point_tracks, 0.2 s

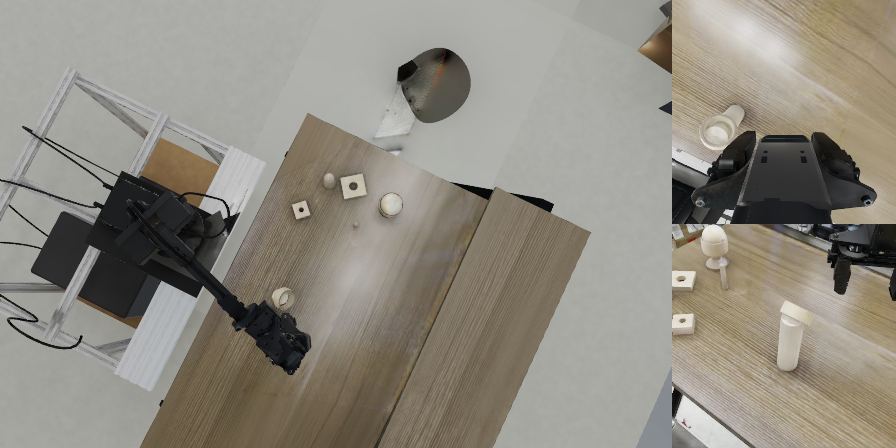R -79 205 1222, 3 10 99, 10 99 -10, 50. Camera 1374, 0 -9 -100
0: (283.2, 347.0, 1.103)
1: (288.7, 321.5, 1.226)
2: (292.5, 362.2, 1.219)

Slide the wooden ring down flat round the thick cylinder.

0: (274.3, 329.2, 1.096)
1: (280.6, 304.5, 1.219)
2: (278.1, 345.5, 1.213)
